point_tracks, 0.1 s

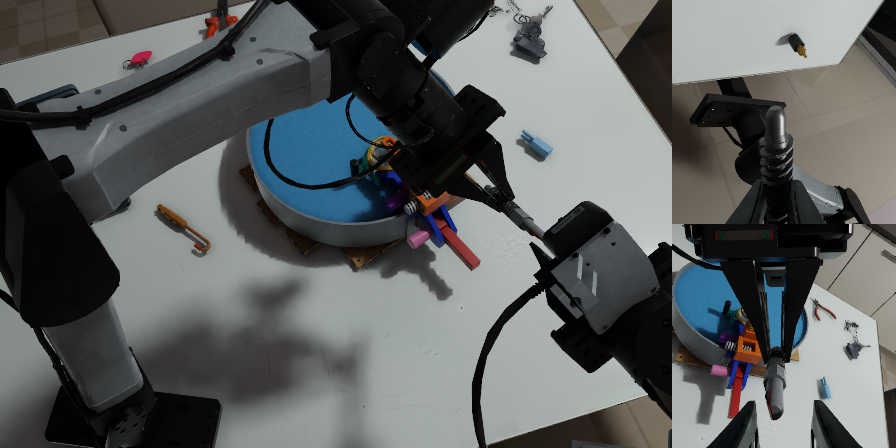R 183 17 499, -34 -58 74, 71 -67 -19, 28. L 150 -28 569, 68 58 45, 70 -69 -18, 13. Camera 737, -7 -47 -88
0: (665.1, 350.3, 0.410)
1: (534.4, 263.1, 0.504)
2: (579.6, 224.8, 0.495)
10: (416.6, 109.9, 0.514)
11: (508.7, 182.0, 0.566)
12: (482.3, 206.5, 0.572)

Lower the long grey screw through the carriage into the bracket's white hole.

0: (654.2, 342.6, 0.418)
1: (525.3, 262.9, 0.513)
2: (568.6, 222.3, 0.504)
10: (416.5, 109.9, 0.514)
11: (503.5, 186.9, 0.567)
12: (487.3, 201.8, 0.571)
